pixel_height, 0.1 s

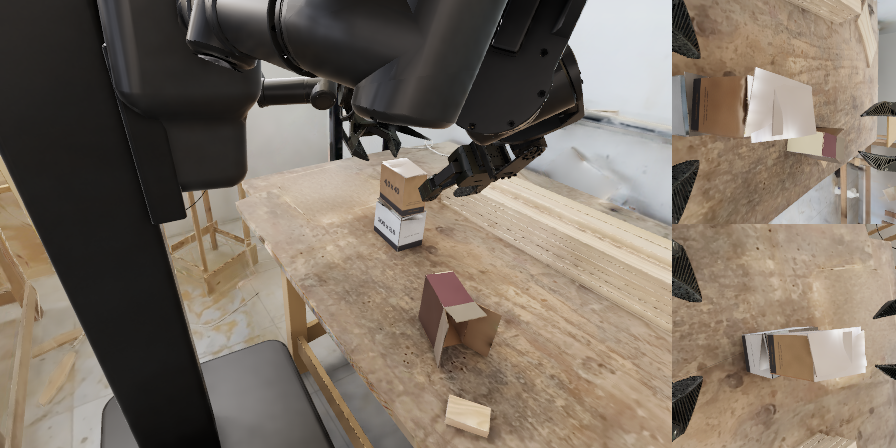R 209 352 690, -20 77 61, 95 1 30, 64. L 128 391 982, 31 53 -79, -92 -4 -39, 83. Camera 576, 0 51 86, 100 0 0

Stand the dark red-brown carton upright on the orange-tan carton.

R450222211492505497530 L381142234500500501512
